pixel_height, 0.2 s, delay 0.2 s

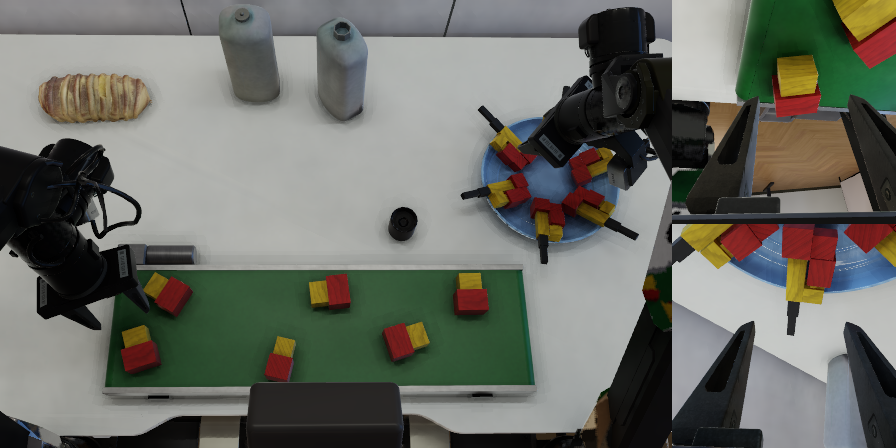R 282 760 418, -21 92 32, -65 12 -75, 56. L -241 765 174, 22 94 -26, 94 -13 32, 58. Camera 865, 2 94 35, 100 -2 0

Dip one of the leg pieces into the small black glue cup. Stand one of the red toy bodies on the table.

R534131090496500501499 L119312099497500500499
